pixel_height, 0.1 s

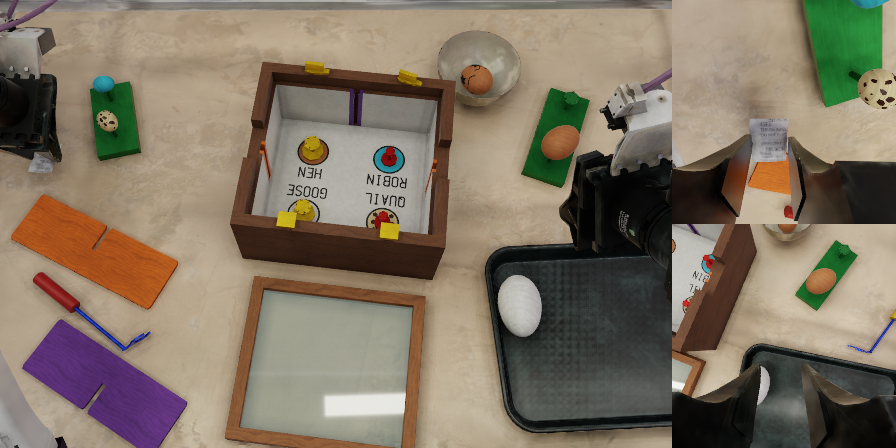R 271 653 306, -19 65 74, 97 -1 25, 40. L -409 801 463, 9 95 30, 99 -6 -10, 34. Camera 855, 0 92 40, 100 0 0

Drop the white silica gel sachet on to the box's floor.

R587204202500500500501 L057142088501498495493
